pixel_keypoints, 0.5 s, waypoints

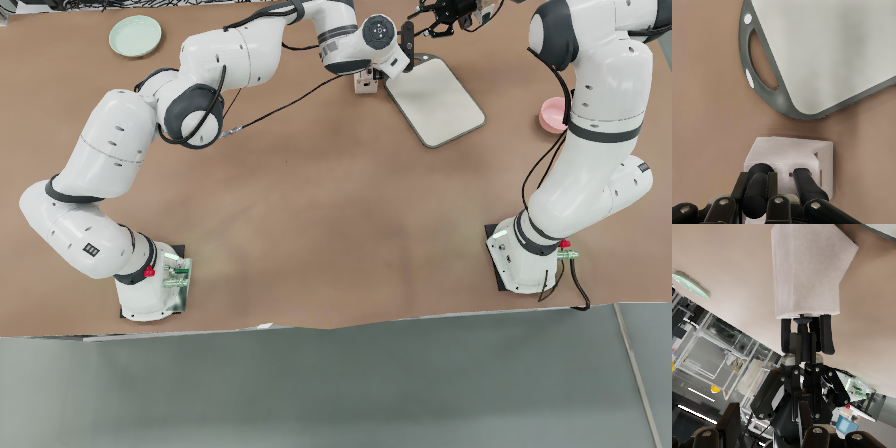R 223 -565 1085, -90 36 22, 41 88 22, 45. L 123 -497 1153, 9 -24 97, 6 97 24, 16. Camera 1078, 0 -33 -94

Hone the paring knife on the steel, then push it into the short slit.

R618174500574190501582220499 L541243502541261500540250503
